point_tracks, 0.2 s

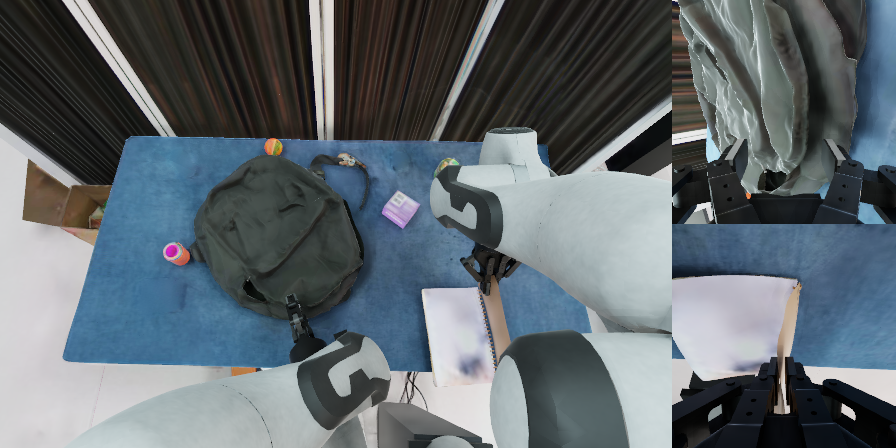R 319 129 752, 11 86 50, 99 -15 4, 5. L -83 183 756, -30 -50 82, 21 80 56, 58. Camera 848, 1 -37 -93
0: (495.7, 237.6, 0.692)
1: (483.1, 286.8, 0.752)
2: (494.9, 284.9, 0.753)
10: (310.0, 356.7, 0.658)
11: (301.1, 323.1, 0.778)
12: (291.1, 298.5, 0.734)

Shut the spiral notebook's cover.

0: (496.6, 252.4, 0.677)
1: (484.3, 301.0, 0.738)
2: (495.7, 298.5, 0.740)
10: (309.4, 351.7, 0.664)
11: (300.6, 320.0, 0.784)
12: (290.5, 294.9, 0.741)
